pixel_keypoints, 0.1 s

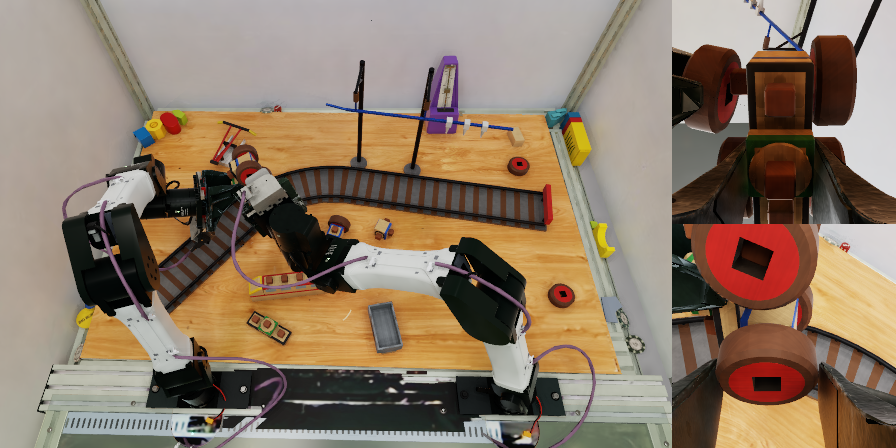R -133 -53 904, -48 -68 55, 83 -56 3, 51. L -193 -78 927, 94 -8 33, -29 -66 69, 31. Camera 953, -2 -51 -86

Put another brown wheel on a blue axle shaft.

R460525508422476511447451510 L343448500403435495407451505
